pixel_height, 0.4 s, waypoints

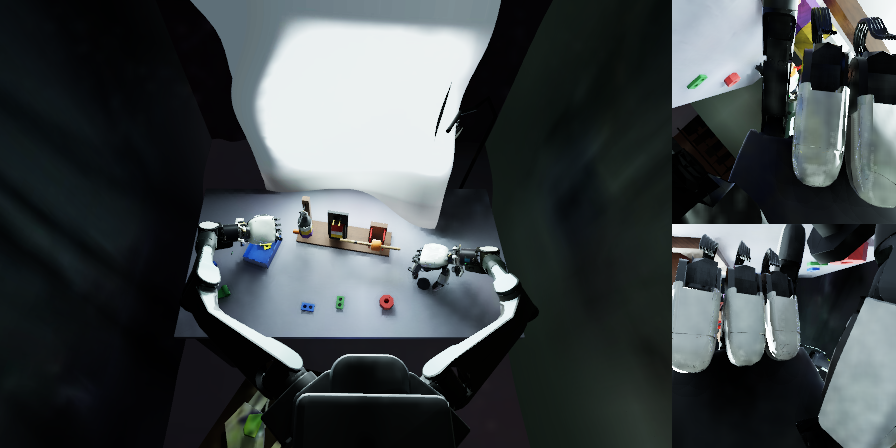R 312 1223 499, -41 63 -66, 85 0 -52, 55, tips 42 116 75, 45 36 81, 22 79 11, 36 77 -2, 48 77 -19. L -258 1156 654, -5 96 26, 99 0 17, 48, tips 18 -110 82, 19 -36 84, 16 -73 18, 32 -72 8, 49 -71 -4. Camera 1248, 0 86 51, 100 0 0

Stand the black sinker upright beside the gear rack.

R424283024500501500470t500498500i500502500 L263233092500500500507t500501500i500499500
